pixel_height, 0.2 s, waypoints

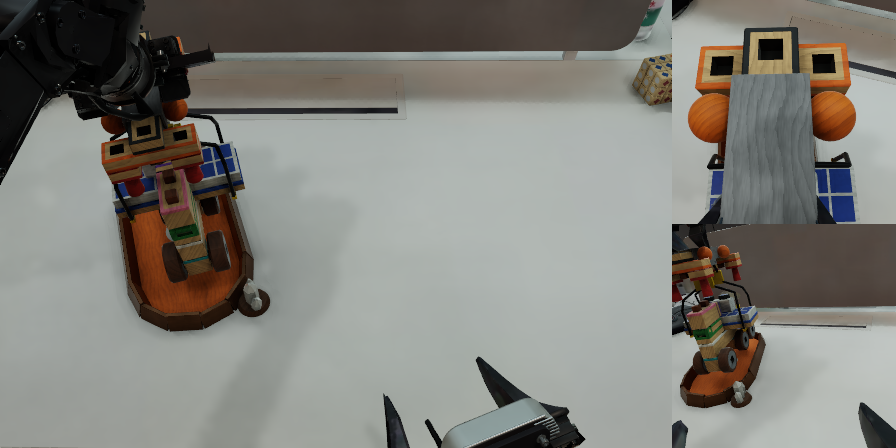R 79 498 204, -36 0 93, 93 0 36, 87. L -215 422 509, -14 74 66, 97 -4 25, 40. Camera 698, -1 79 61, 100 2 0

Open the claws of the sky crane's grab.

R439389200500500500501 L134104255500492506487
